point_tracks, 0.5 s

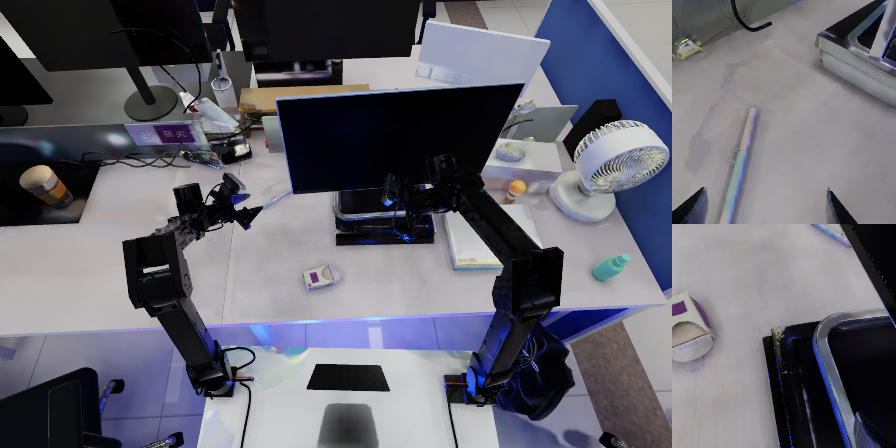R 122 -25 928, -77 23 60, 14 -85 51, 87. L -235 -61 1033, 67 -30 68, 69 59 -42, 58. Camera 957, -1 -52 -85
0: (427.3, 201.7, 0.856)
1: (382.3, 232.4, 0.901)
2: (385.6, 197.2, 0.955)
10: (214.9, 214.5, 0.951)
11: (261.2, 210.3, 1.016)
12: (244.8, 194.8, 1.049)

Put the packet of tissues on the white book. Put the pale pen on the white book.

0: (397.1, 209.7, 0.869)
1: (364.1, 248.9, 0.918)
2: (362.1, 213.5, 0.977)
10: (208.9, 213.2, 0.966)
11: (254.2, 211.1, 1.035)
12: (239.9, 195.6, 1.065)
